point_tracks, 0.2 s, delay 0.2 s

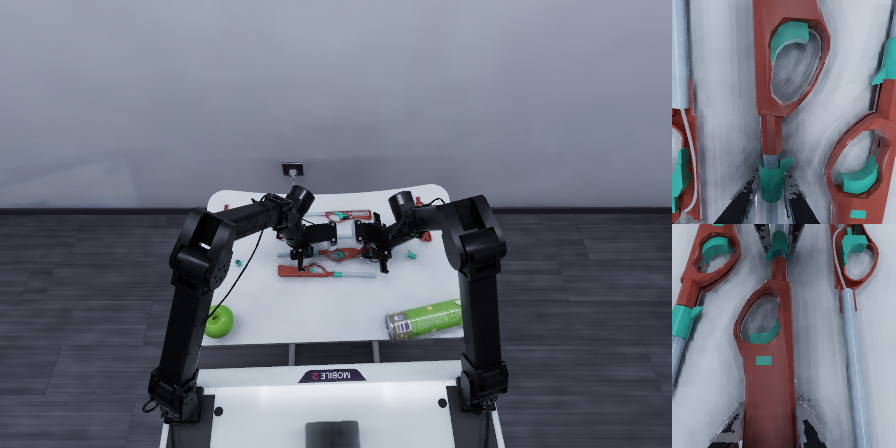R 63 77 1088, -71 38 59, -6 -87 49, 30. L -74 77 1085, 26 46 85, 7 87 -50, 13. Camera 996, -1 -50 -87
0: (393.9, 236.0, 1.018)
1: (359.9, 260.2, 1.076)
2: (358.3, 243.9, 1.101)
10: (293.5, 232.7, 0.983)
11: (309.2, 257.7, 1.077)
12: (308.8, 246.9, 1.093)

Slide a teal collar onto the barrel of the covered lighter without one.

0: (393.9, 236.0, 1.018)
1: (359.7, 258.0, 1.080)
2: (358.5, 246.1, 1.097)
10: (296.3, 232.8, 0.984)
11: (311.9, 255.3, 1.081)
12: (311.6, 248.7, 1.090)
